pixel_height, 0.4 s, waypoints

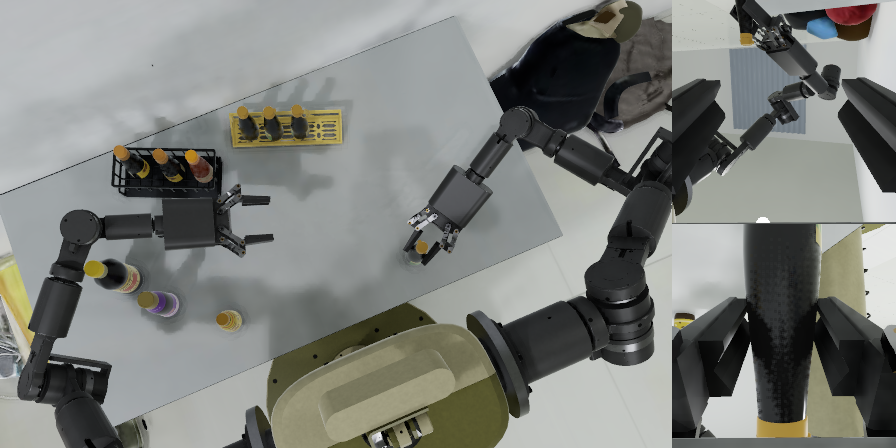R 183 1404 197, -51 53 -68, 80 0 -60, 35. L -128 1260 241, 97 24 10, -10 0 99, 63. Camera 1503, 0 98 18, 100 0 0

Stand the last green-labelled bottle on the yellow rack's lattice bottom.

R419251113499500501465 L269219243499500500501
